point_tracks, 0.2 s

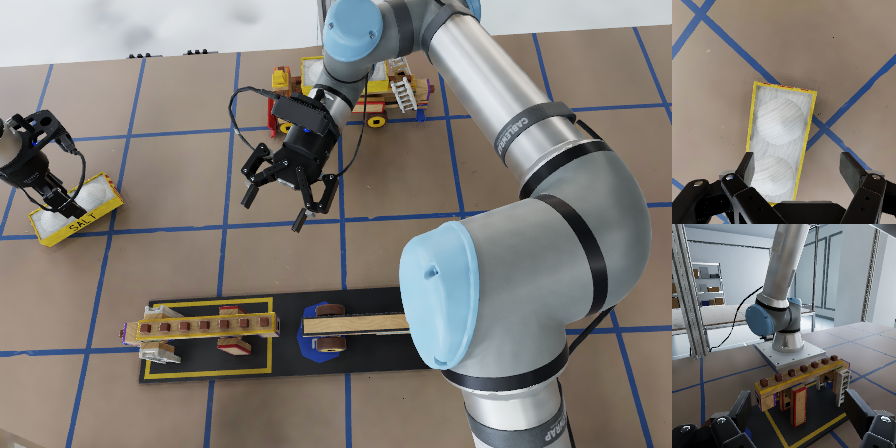R -104 -7 669, -45 88 -13, -88 -41 23, 88. L -514 -46 836, 6 40 92, 70 64 -32, 87. Camera 807, -6 -39 -92
0: (304.4, 152.8, 0.685)
1: (298.8, 234.2, 0.657)
2: (240.0, 205.6, 0.681)
10: (25.9, 168.2, 0.726)
11: (84.4, 217.8, 0.818)
12: (56.5, 183.4, 0.853)

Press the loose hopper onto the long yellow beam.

0: (304.4, 152.9, 0.685)
1: (298.8, 234.3, 0.657)
2: (240.0, 205.7, 0.681)
10: (18.4, 167.3, 0.739)
11: (73.1, 218.7, 0.830)
12: (53.2, 180.0, 0.868)
